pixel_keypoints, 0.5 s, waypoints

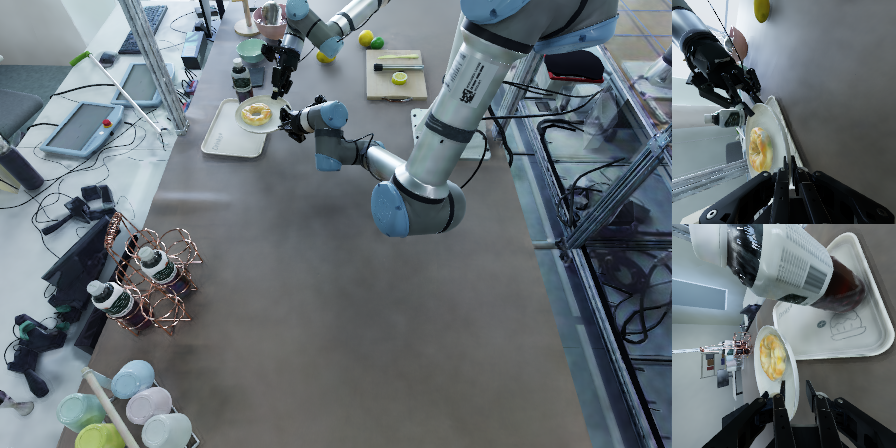R -215 -455 1422, -30 95 5, 23 2 97, 35. L -183 -332 1341, -59 -10 80, 44 79 42, 7. Camera 1014, -1 -57 -82

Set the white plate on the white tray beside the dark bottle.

R454249499441293496448302503 L465350500449358499446352502
